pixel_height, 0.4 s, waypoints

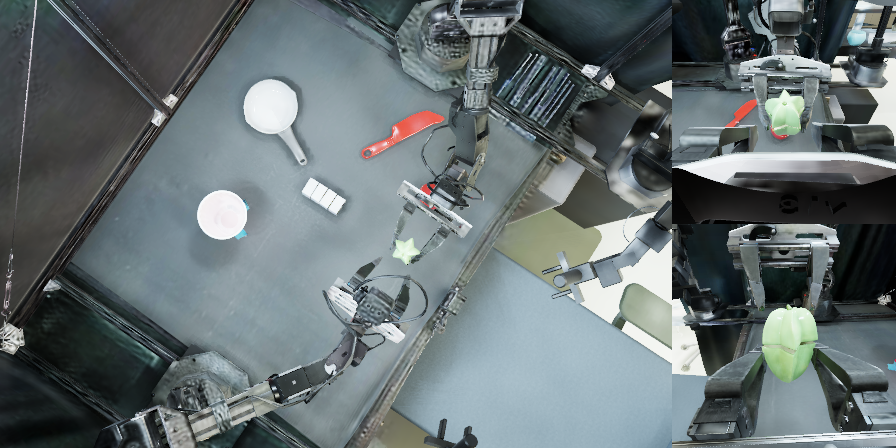R 130 1206 71, -57 6 -82, -82 0 57, 39. L 103 1169 35, 52 40 75, 83 -1 -56, 51. Camera 1417, 0 99 10, 100 0 0

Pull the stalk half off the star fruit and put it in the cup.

R404252212500500500461 L398259239501499501501
